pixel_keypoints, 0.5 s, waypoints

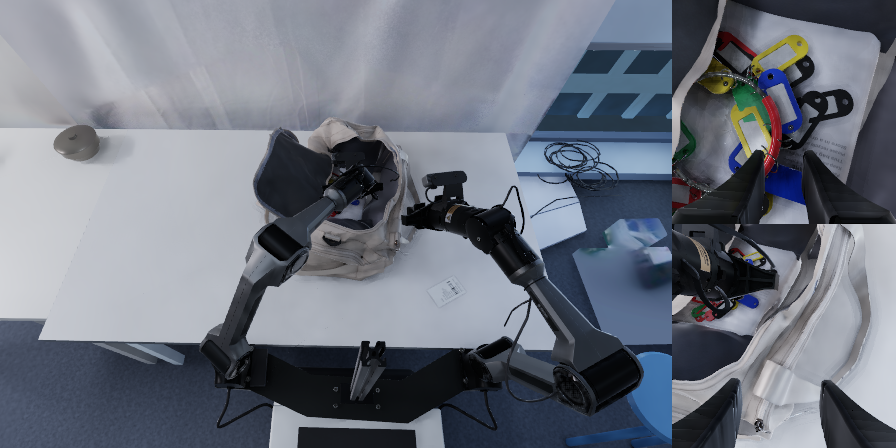R 192 -31 813, -31 -15 94, 95 -14 29, 43. L 40 -95 1038, -6 3 100, 100 -4 6, 21. Camera 945, -1 -51 -86

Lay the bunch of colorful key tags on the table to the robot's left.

R617491500573482501596477499 L515442529520448525504450526
